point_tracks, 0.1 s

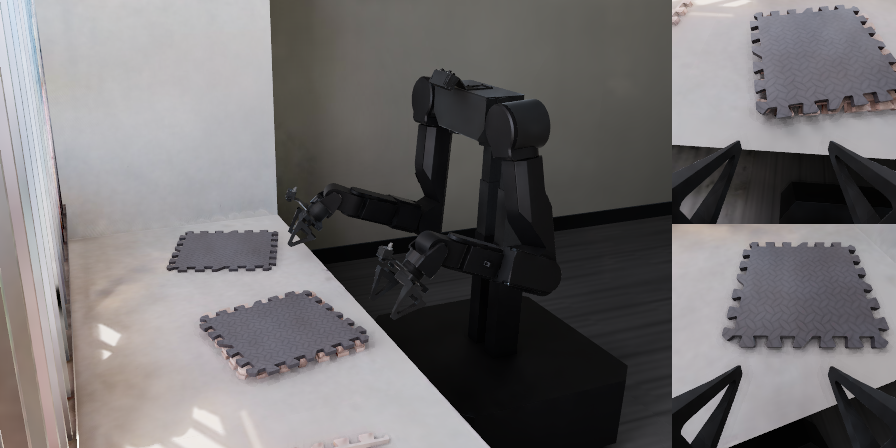R -126 35 2068, -71 68 21, -5 -34 94, 99. L 110 182 1625, -64 77 -2, -41 -31 86, 99. Base. Camera 801, 0 -94 -34
0: (321.5, 207.8, 2.043)
1: (291.9, 243.7, 2.012)
2: (292.4, 229.1, 2.124)
10: (418.4, 263.6, 1.628)
11: (372.8, 294.3, 1.676)
12: (397.5, 315.8, 1.573)
base: (0.000, 0.000, 0.000)

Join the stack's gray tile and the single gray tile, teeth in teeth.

10: (418.4, 263.6, 1.628)
11: (372.8, 294.3, 1.676)
12: (397.5, 315.7, 1.573)
base: (0.010, 0.001, 0.000)
